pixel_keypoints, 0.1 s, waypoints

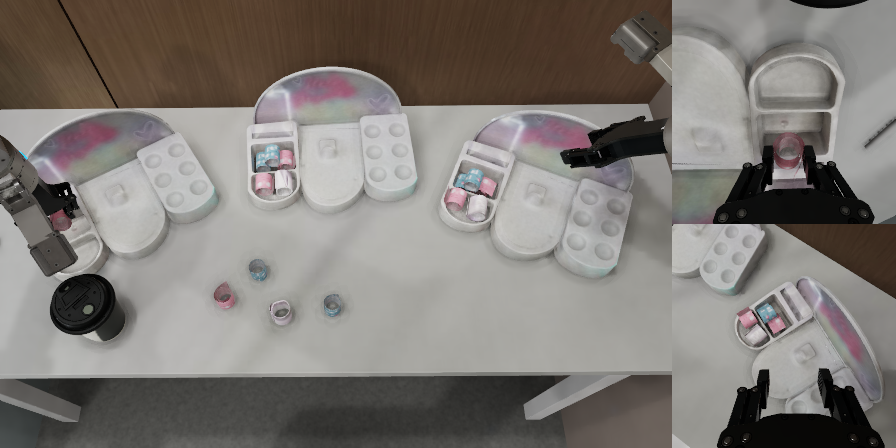R 325 -102 732, -33 -3 94, 81 -51 27, 45. L -432 -11 868, -8 33 94, -86 46 -23, 27. Camera 833, -1 -46 -89

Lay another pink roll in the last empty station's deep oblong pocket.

R827368499728404499765365500 L196450520217501519239487515
